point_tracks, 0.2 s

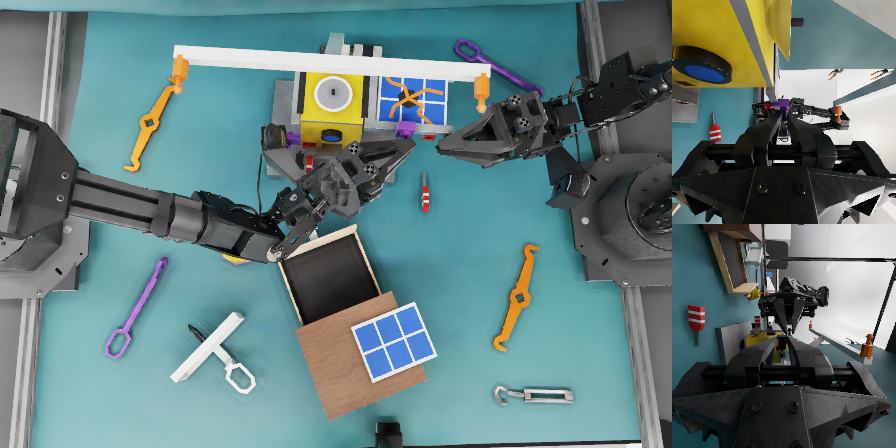R 150 -101 666, -96 28 -6, 1 -20 -98, 16. L 85 -97 648, 81 -58 12, 1 -19 -98, 8. Camera 778, 0 -20 -98
0: (536.1, 123.0, 0.673)
1: (447.5, 151.7, 0.683)
2: (453.7, 142.3, 0.648)
10: (326.2, 201.9, 0.634)
11: (403.8, 144.2, 0.634)
12: (400.8, 151.7, 0.662)

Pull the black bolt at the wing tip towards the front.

0: (534.5, 126.8, 0.673)
1: (446.6, 153.3, 0.678)
2: (450.7, 146.8, 0.654)
10: (324.0, 205.2, 0.646)
11: (399.2, 150.1, 0.654)
12: (396.8, 155.2, 0.674)
